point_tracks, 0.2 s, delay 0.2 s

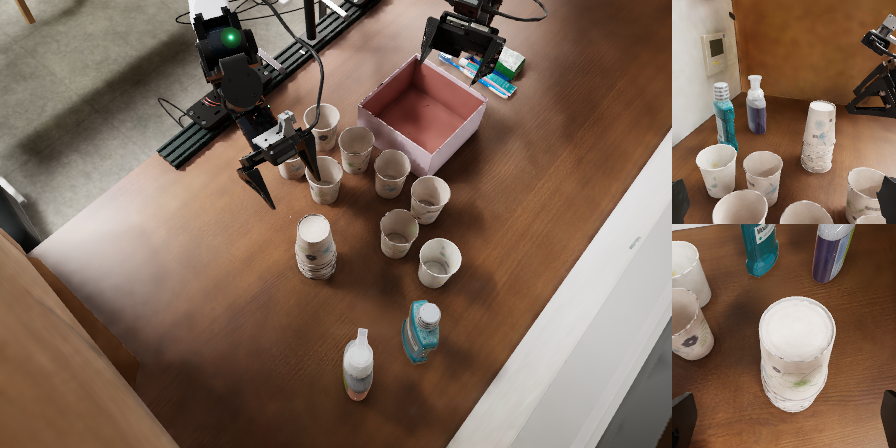R -69 -57 806, 46 85 25, -80 52 -29, 85. L 190 -263 834, -46 80 -39, -89 -42 19, 92. Camera 871, 0 -46 -89
0: (256.8, 122.9, 0.775)
1: (320.0, 173.3, 0.821)
2: (266.7, 205.7, 0.790)
10: (473.4, 22.9, 0.881)
11: (418.2, 56.3, 0.844)
12: (479.7, 80.0, 0.823)

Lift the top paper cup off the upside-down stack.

0: (255.8, 123.0, 0.764)
1: (320.4, 174.7, 0.805)
2: (265.1, 207.2, 0.776)
10: (473.3, 23.0, 0.882)
11: (417.9, 56.4, 0.845)
12: (479.9, 80.2, 0.823)
